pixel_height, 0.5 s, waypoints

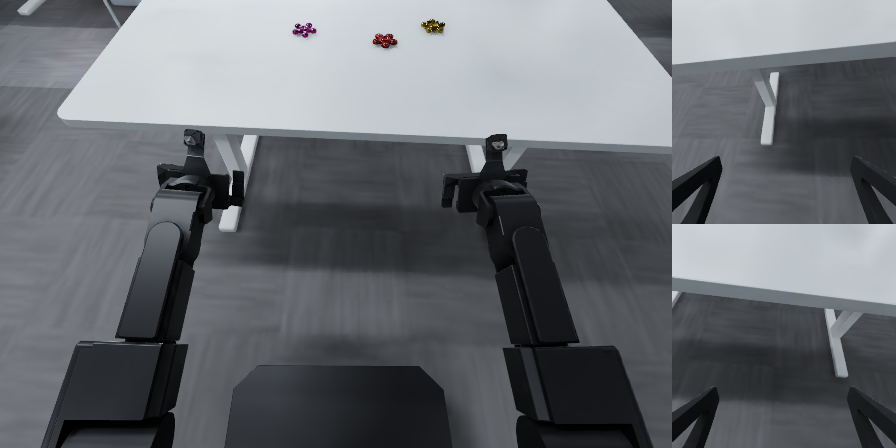R 286 478 387, 8 54 84, 99 -13 -1, 99. L -246 478 391, -9 54 84, 99 15 1, 99. Base. Camera 498, 1 86 50, 100 -1 0

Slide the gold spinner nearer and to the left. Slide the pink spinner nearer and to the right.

R480165058502499500500 L207162055501501500499
